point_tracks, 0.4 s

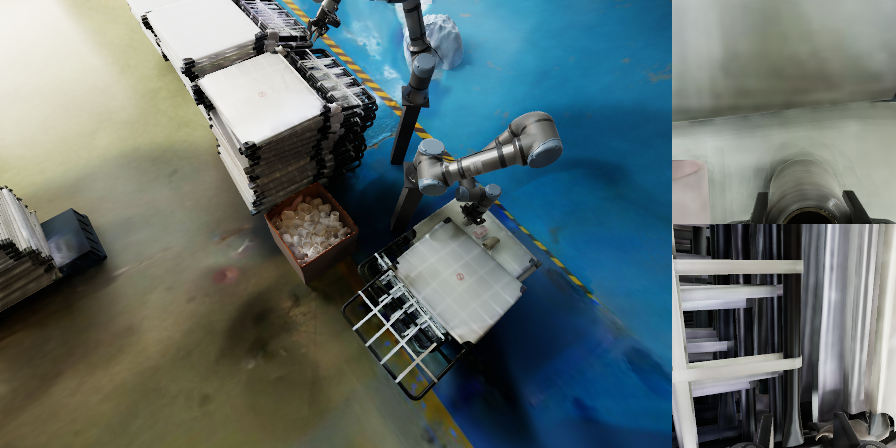R -132 -998 1677, -55 55 63, -66 18 -73, 39. L 745 -21 1746, 1 43 90, -57 -74 36, 47. Camera 1934, 2 -45 -89
0: (323.2, 17.4, 1.601)
1: (315.4, 40.2, 1.699)
2: (307.7, 37.5, 1.656)
10: (477.3, 210.2, 1.638)
11: (464.4, 215.9, 1.758)
12: (473.0, 224.6, 1.735)

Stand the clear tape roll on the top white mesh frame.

0: (323.2, 17.4, 1.601)
1: (315.5, 40.2, 1.699)
2: (307.7, 37.5, 1.656)
10: (477.3, 210.3, 1.639)
11: (466.7, 218.2, 1.753)
12: (470.8, 222.4, 1.742)
